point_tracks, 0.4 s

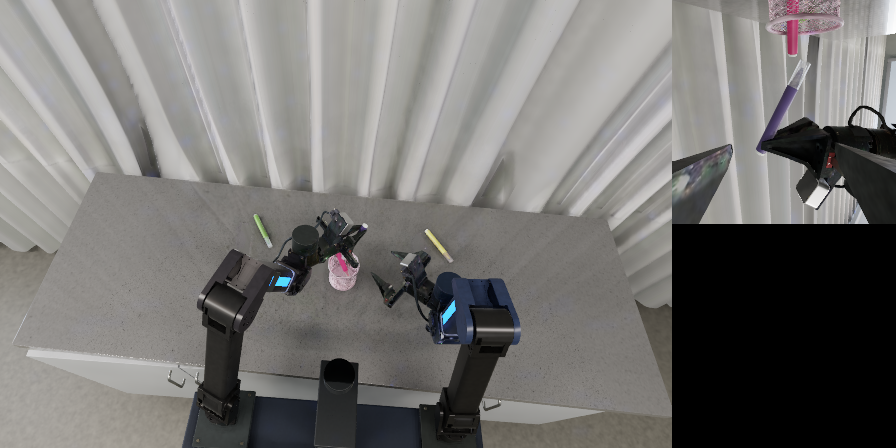R 126 105 1019, -75 -49 45, -66 61 -43, 83. L 64 17 1030, 81 -38 44, -56 -70 43, 14. Camera 1125, 2 -52 -85
0: (424.1, 291.0, 0.965)
1: (396.6, 251.9, 1.041)
2: (372.4, 278.2, 0.996)
10: (322.5, 249.1, 0.977)
11: (356.6, 226.0, 1.037)
12: (364.3, 235.2, 1.023)

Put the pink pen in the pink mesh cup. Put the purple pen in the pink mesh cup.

0: (425.9, 291.7, 0.961)
1: (398.1, 252.4, 1.037)
2: (373.7, 279.1, 0.992)
10: (322.8, 251.2, 0.977)
11: (358.8, 229.6, 1.033)
12: (363.3, 235.0, 1.025)
